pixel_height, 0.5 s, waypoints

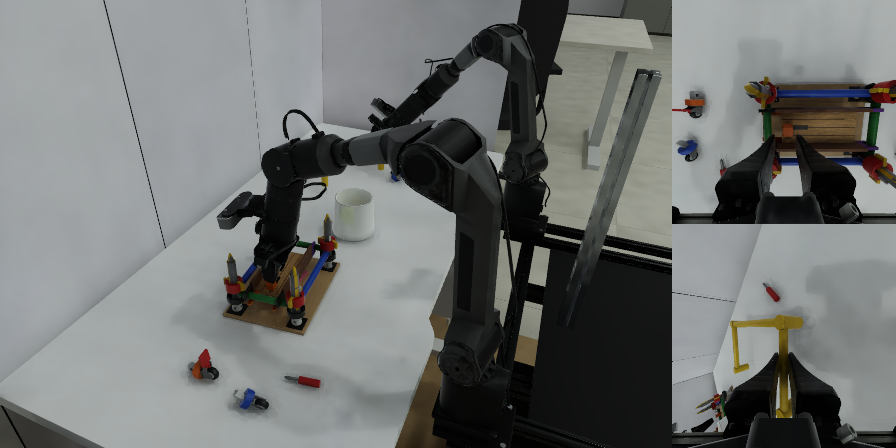R 89 591 1282, -71 70 -11, 63 69 34, 11. L -109 549 699, -17 98 5, 31 0 95, 26. Camera 643, 0 55 84, 100 0 0

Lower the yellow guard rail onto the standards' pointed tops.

R369143070500500502489 L273269093500500500501
